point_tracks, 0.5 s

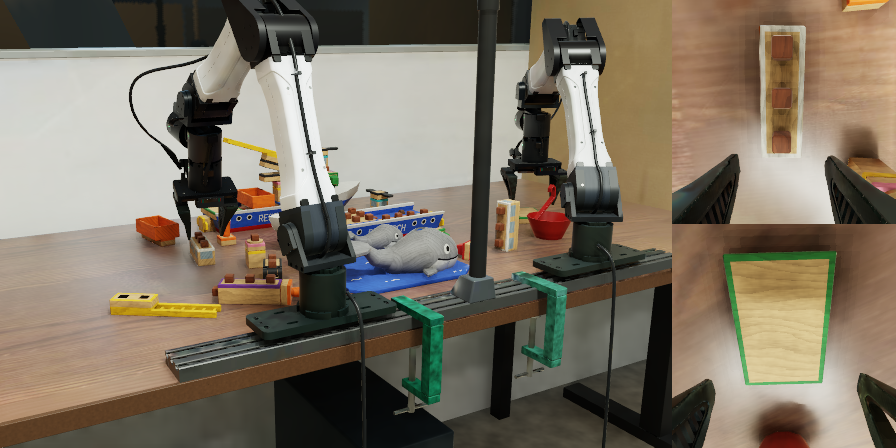R 440 -54 1568, 2 97 25, 100 -3 4, 88. L -235 11 1254, -8 88 47, 94 -9 34, 55. Camera 379, 0 -97 -24
0: (535.1, 146.5, 1.538)
1: (508.3, 200.4, 1.567)
2: (556.1, 199.1, 1.570)
10: (204.7, 169.1, 1.197)
11: (225.8, 228.4, 1.266)
12: (183.9, 232.3, 1.241)

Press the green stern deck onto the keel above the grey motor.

0: (534.7, 157.8, 1.544)
1: (507.6, 211.1, 1.571)
2: (554.9, 210.5, 1.575)
10: (204.7, 169.1, 1.197)
11: (225.9, 228.3, 1.266)
12: (183.8, 232.3, 1.241)
